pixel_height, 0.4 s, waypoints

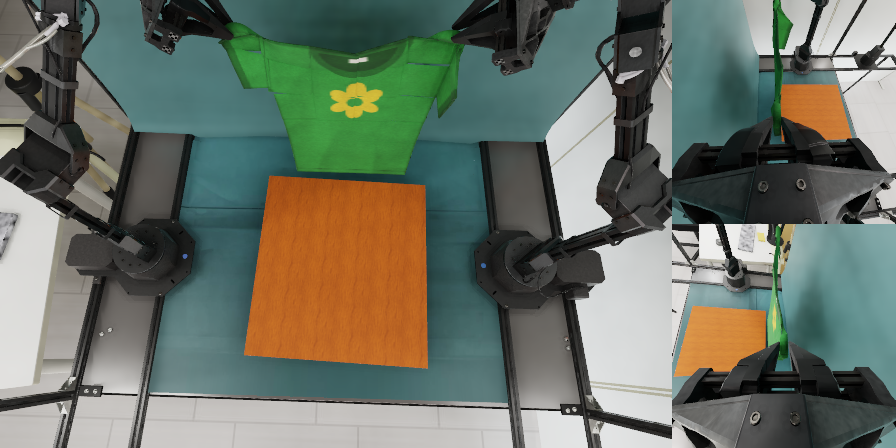R 179 414 442, -71 65 25, 11 -24 96, 11. L -166 435 471, 77 63 -6, -7 -1 -100, 11. Camera 959, 0 94 33, 100 0 0

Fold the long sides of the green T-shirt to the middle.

R458025547501502501489 L229024527499500498489
